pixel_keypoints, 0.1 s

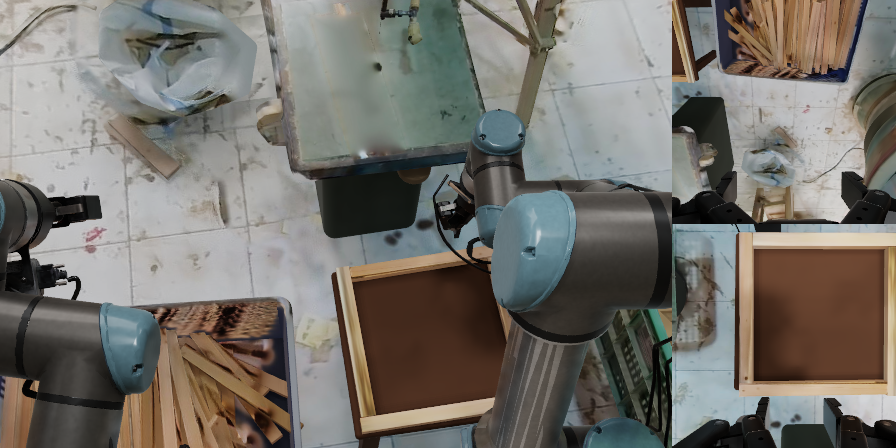R 237 8 1534, 0 45 89, -99 13 -7, 48. L -350 -10 1053, -7 -1 100, -99 14 -7, 87. Camera 1347, 0 -45 -89

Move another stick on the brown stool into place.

R642451497650497497615504497
